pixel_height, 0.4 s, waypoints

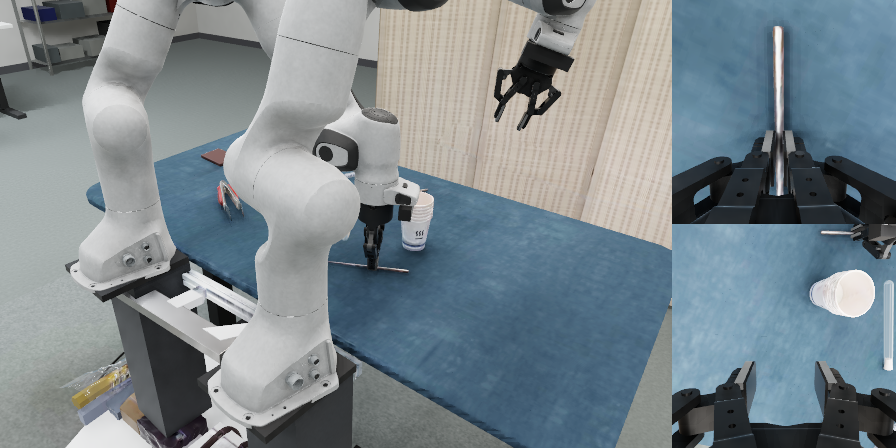R 368 354 1099, -30 95 3, -92 -30 25, 40. L 80 642 992, 0 100 0, -22 0 -97, 6. Camera 664, 0 48 87, 100 0 0

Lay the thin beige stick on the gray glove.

R511118310500500500501 L369204152501494500495
